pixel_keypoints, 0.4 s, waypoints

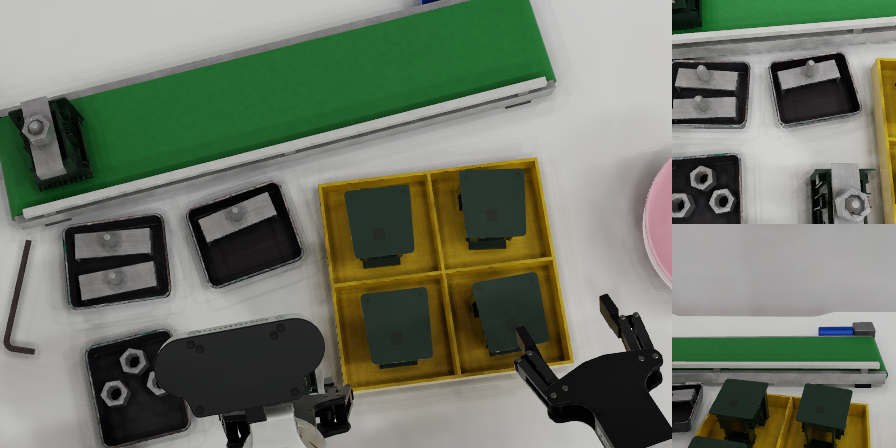R 179 82 839, -30 -64 71, 94 -34 8, 62. L -38 135 840, -5 -11 99, 99 -15 4, 62. Camera 950, 0 -24 -97

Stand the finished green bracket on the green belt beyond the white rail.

R810843500 L446777554499705547394730547
